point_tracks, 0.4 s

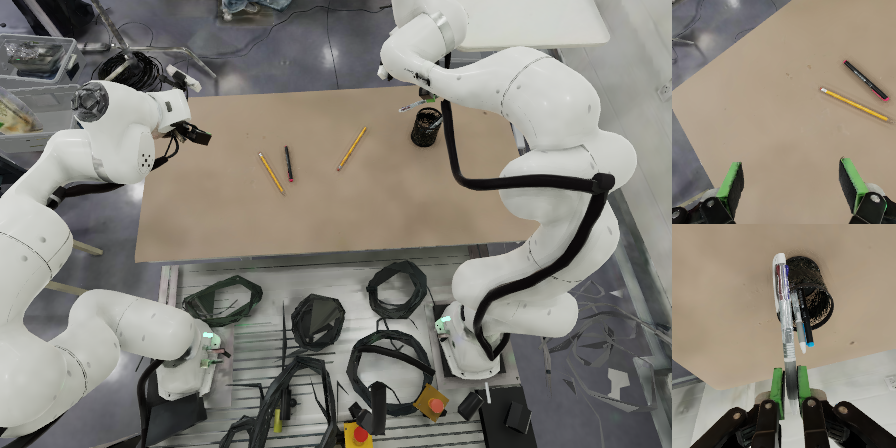R 261 -355 1064, 34 40 85, 18 -92 35, 10. L -359 -239 974, 14 -11 98, 87 49 -7, 80. Camera 1057, 0 -40 -92
0: (424.4, 62.3, 0.962)
1: (430.3, 99.5, 1.059)
2: (431.4, 90.8, 1.069)
10: (166.5, 121.9, 0.855)
11: (210.4, 138.7, 0.970)
12: (177.1, 119.8, 0.977)

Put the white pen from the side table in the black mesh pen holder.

0: (447.9, 54.3, 0.984)
1: (461.0, 89.8, 1.068)
2: (461.5, 84.3, 1.076)
10: (166.6, 121.9, 0.856)
11: (210.5, 138.7, 0.970)
12: (177.2, 119.8, 0.977)
